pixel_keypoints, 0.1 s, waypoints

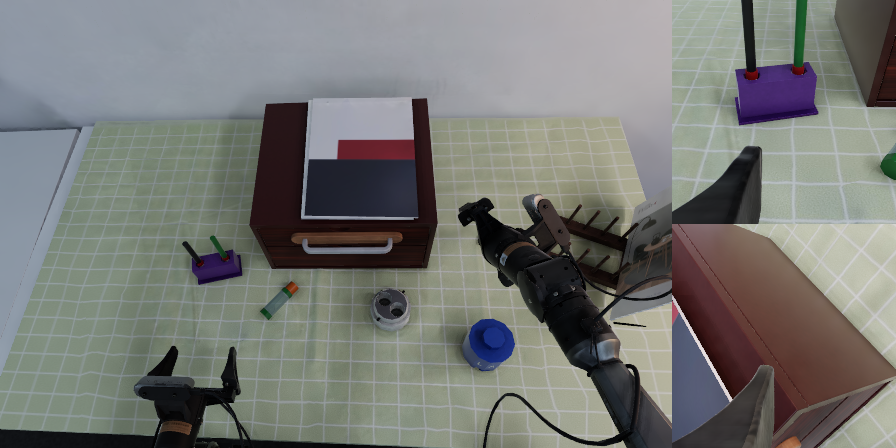R 248 15 776, -7 -26 96, 58 77 25, 99. L -234 229 809, 6 -69 72, 100 -1 -9, 100. Camera 945, -8 -48 -88

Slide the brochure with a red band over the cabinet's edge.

R638509537591451541623540528 L347797500
